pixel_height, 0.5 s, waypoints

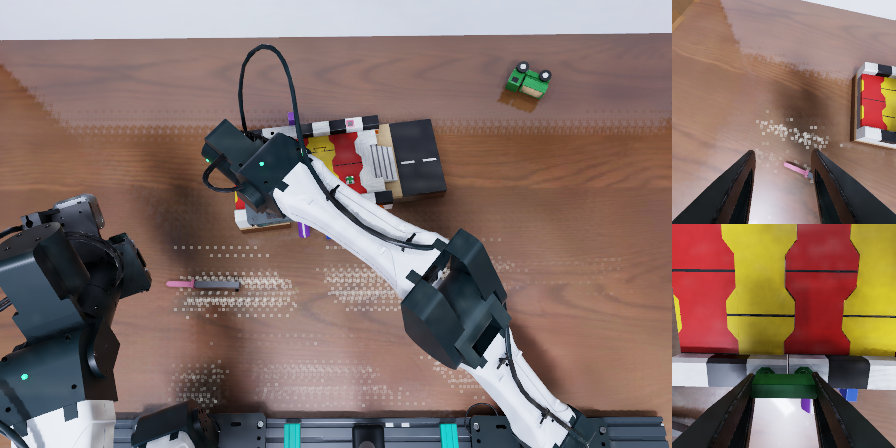R -102 713 302, -5 96 27, 99 1 15, 39. L -308 580 190, -26 68 69, 94 1 34, 41. Camera 794, -2 93 35, 100 2 0

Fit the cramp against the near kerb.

R285209070501501501461 L111247214500501500501
